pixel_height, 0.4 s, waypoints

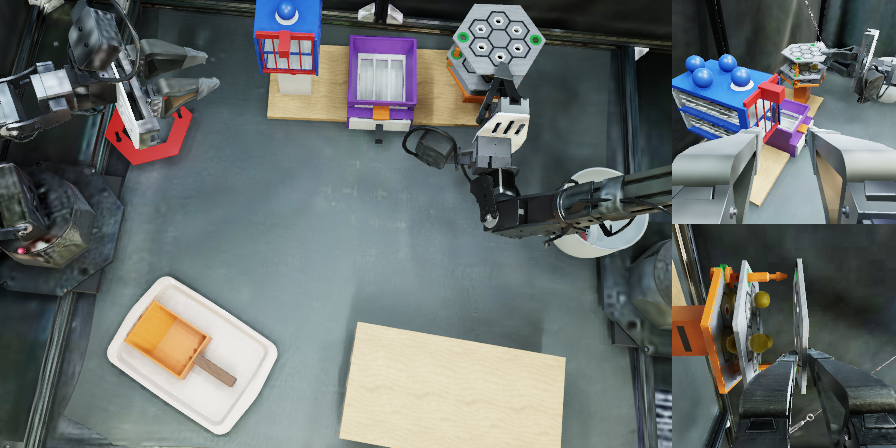R 245 749 456, 4 1 100, 0 -100 1, 4. L -151 646 393, 87 27 40, 42 0 -91, 29. Camera 916, 1 96 30, 100 -1 0

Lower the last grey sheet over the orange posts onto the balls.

R502073164500500500496 L204070270500500500501
